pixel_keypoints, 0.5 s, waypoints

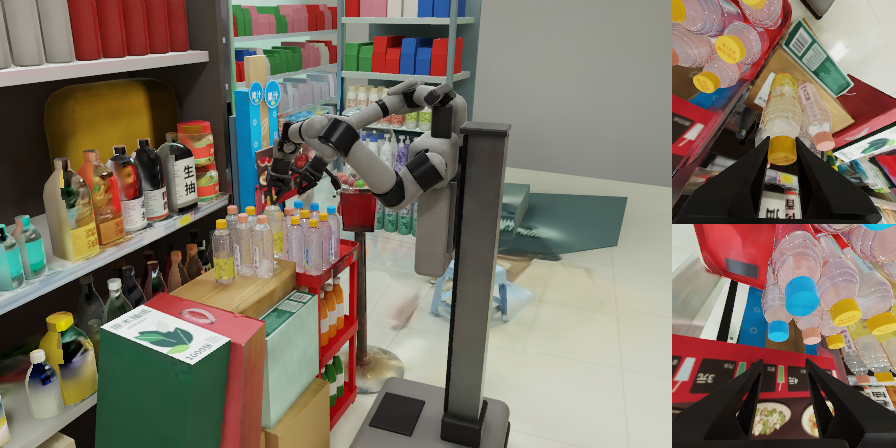R -122 -120 2065, -56 77 32, -7 34 -94, 51. L -195 -75 1839, -24 93 27, 20 32 -92, 30. Camera 846, 0 -94 -34

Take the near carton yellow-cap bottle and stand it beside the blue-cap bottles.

R515386464487414463489426444 L466351481455409494460405487
